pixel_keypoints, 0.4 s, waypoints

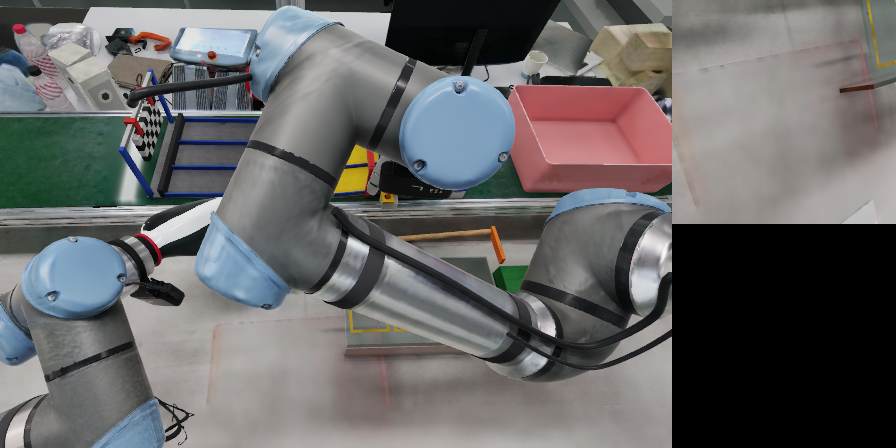R 73 -83 617, -46 51 73, 34 -65 68, 58, tips -19 102 199, -17 174 199, -17 126 121, -38 126 106, -58 118 91. L -134 47 675, 75 48 47, 10 -77 63, 20, tips 8 117 191, 5 153 193, 8 123 121, 30 123 107, 51 116 93. Camera 823, 5 -52 -85

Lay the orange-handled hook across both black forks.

R576363504529458504538420499t500500500m500500500r500500500 L381488503440528492438541512t500499500i500501500r500500500
